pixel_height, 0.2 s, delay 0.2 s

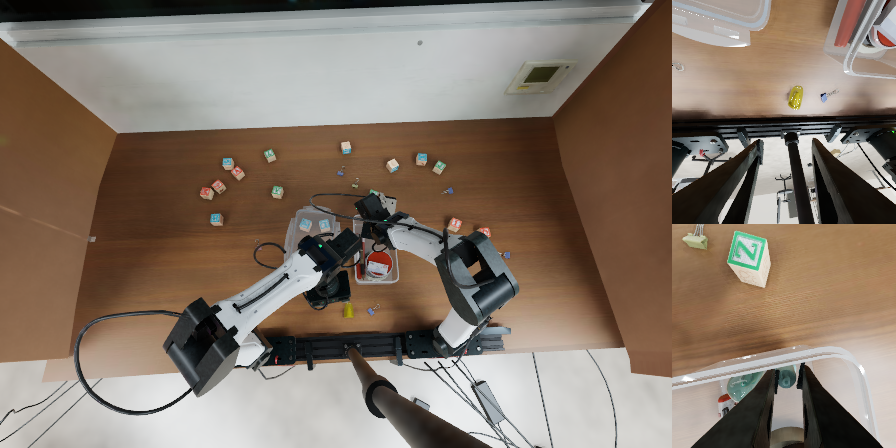R 136 884 331, 8 91 40, 98 0 -20, 20. L 0 791 98, 18 94 -29, 98 -13 16, 46. Camera 918, 0 93 36, 100 0 0

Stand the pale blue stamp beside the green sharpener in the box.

R380228034500500499490 L336300127500500500501
